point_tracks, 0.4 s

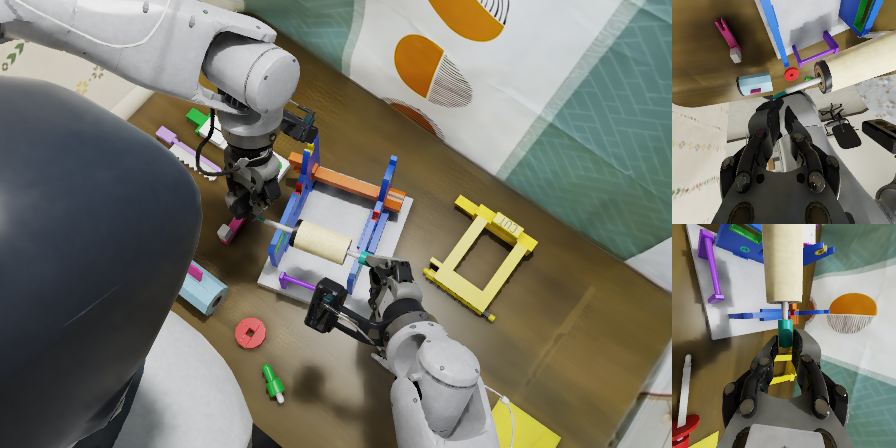R 63 60 966, -23 -53 82, 28 -84 -46, 18. L -118 -17 958, -7 67 74, 78 50 -38, 1. Camera 1105, 0 -33 -94
0: (404.6, 318.1, 0.868)
1: (374.8, 275.9, 0.975)
2: (382.9, 254.6, 0.957)
10: (252.1, 149.7, 0.869)
11: (259.8, 215.5, 0.954)
12: (249.0, 208.4, 0.962)

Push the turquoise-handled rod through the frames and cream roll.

0: (404.7, 318.0, 0.868)
1: (376.8, 270.8, 0.971)
2: (381.0, 259.7, 0.962)
10: (279.0, 129.6, 0.852)
11: (300.2, 208.3, 0.922)
12: (275.2, 185.5, 0.956)
